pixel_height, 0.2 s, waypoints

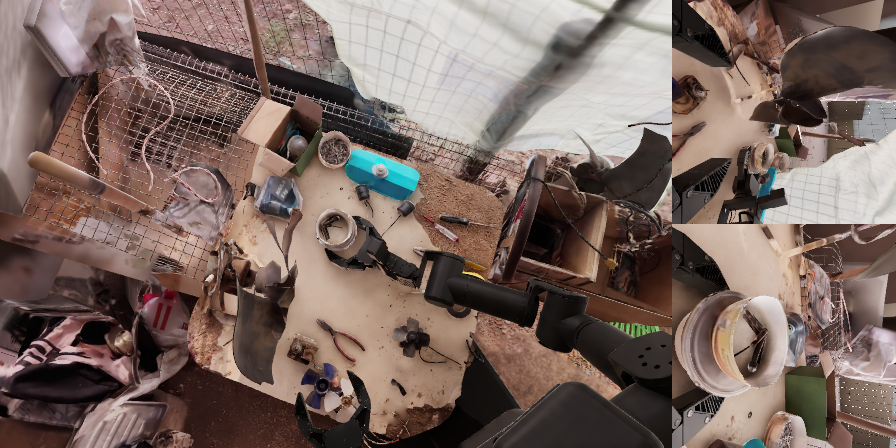R -16 1076 242, -79 35 51, 54 0 84, 102. L -42 897 -117, -38 26 89, 92 0 39, 108. Camera 1088, -1 97 24, 100 1 0

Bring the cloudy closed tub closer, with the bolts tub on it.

R335230028500500500474
